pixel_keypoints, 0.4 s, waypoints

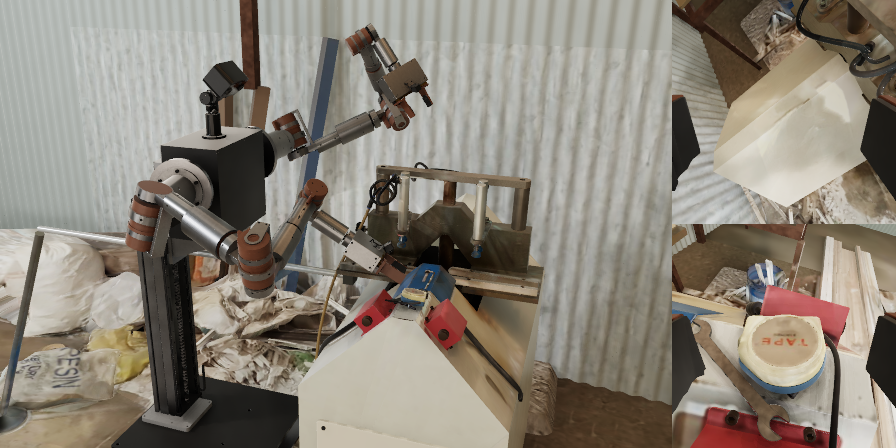R 157 121 1643, 83 55 -2, -14 17 -98, 72. L 269 -372 2127, 54 84 6, -75 52 -41, 72. Camera 821, 0 -94 -34

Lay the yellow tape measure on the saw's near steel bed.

R538558504579591501576605501 L563280500573337500593318500
